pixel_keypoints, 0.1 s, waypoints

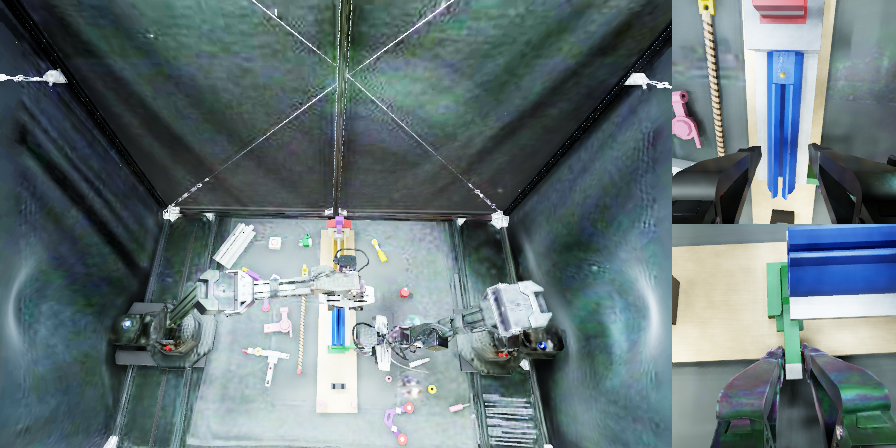R 72 370 1137, -71 32 62, 0 -89 45, 11. L 16 244 1099, -11 43 90, 99 3 11, 40. Camera 1216, 2 -45 -89

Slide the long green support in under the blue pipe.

R553674498522688500521676496 L510608500516624501493624500
